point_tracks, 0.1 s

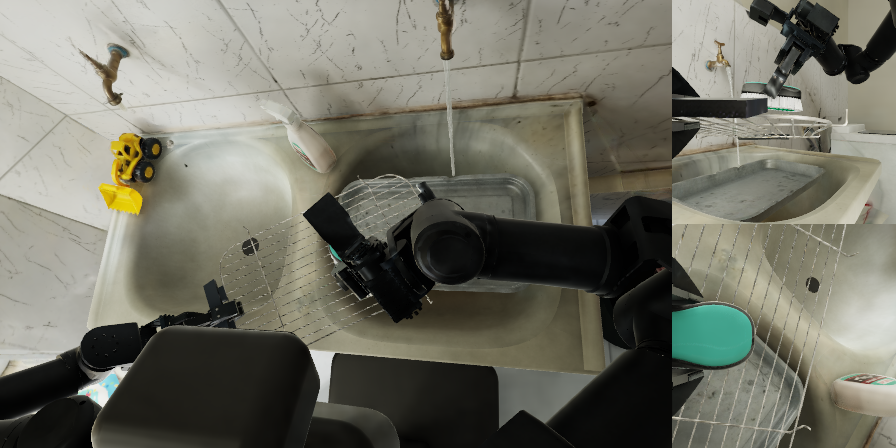R 32 62 714, -13 -4 99, 76 -64 8, 50. L -200 167 803, 88 -44 -16, 31 28 91, 14. Camera 867, -29 -28 -91
0: (369.3, 269.9, 0.596)
1: (339.3, 272.8, 0.712)
2: (369.8, 246.6, 0.717)
10: (182.6, 334.6, 0.822)
11: (237.9, 310.7, 0.818)
12: (228.5, 309.1, 0.787)

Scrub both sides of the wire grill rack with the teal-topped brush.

0: (365.1, 275.6, 0.598)
1: (346.4, 269.7, 0.715)
2: (355.4, 261.3, 0.717)
10: (172.3, 344.3, 0.821)
11: (224.4, 317.3, 0.812)
12: (218.5, 316.5, 0.794)
